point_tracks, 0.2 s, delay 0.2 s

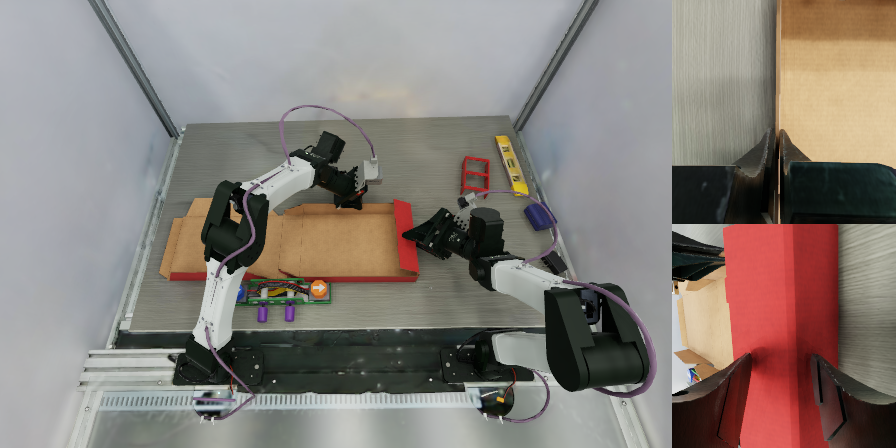R 204 35 882, -54 -33 77, 65 42 63, 47. L 68 -54 955, 77 33 55, 0 86 -52, 3. Camera 853, -2 -50 -87
0: (453.6, 256.3, 0.790)
1: (409.0, 232.4, 0.861)
2: (422.2, 242.6, 0.904)
10: (326.7, 187.6, 0.889)
11: (360.6, 207.8, 0.950)
12: (360.3, 201.1, 0.961)

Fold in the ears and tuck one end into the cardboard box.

0: (445.7, 246.5, 0.780)
1: (406.9, 235.2, 0.880)
2: (423.8, 240.6, 0.901)
10: (328.2, 188.2, 0.890)
11: (362.0, 208.4, 0.950)
12: (361.8, 202.4, 0.960)
